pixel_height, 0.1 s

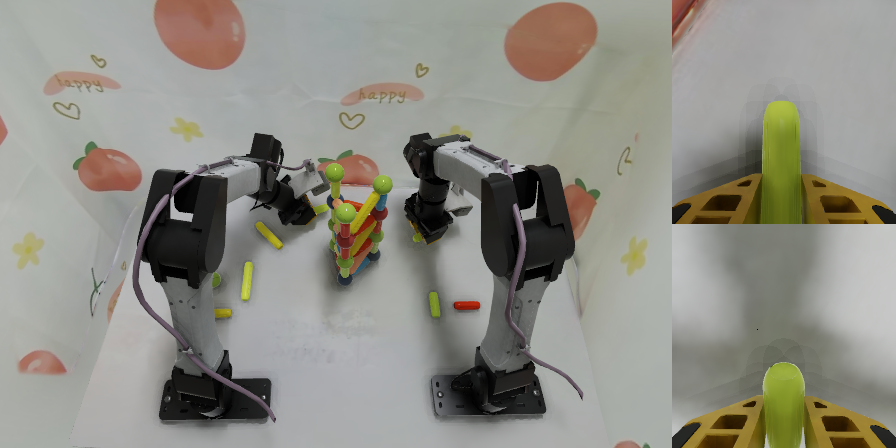R 185 791 458, 4 99 -10, 47 -10 -88, 17. L -71 799 527, 57 81 17, 39 -9 -92, 17. Camera 829, -1 85 52, 100 1 0

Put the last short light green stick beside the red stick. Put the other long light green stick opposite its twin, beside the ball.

R422222063509500503495 L308198065510501496495
